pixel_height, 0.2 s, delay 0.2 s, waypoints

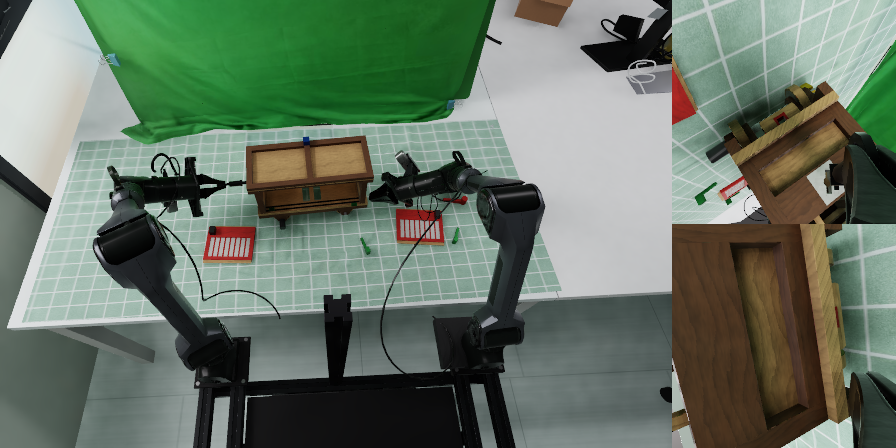R 111 887 571, -81 58 11, 57 82 -8, 0. L -296 820 561, 65 58 49, -10 -57 82, 6. Camera 951, 1 88 48, 100 -1 0

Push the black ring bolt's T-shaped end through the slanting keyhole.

R375196064500500500500 L221186129500494500494
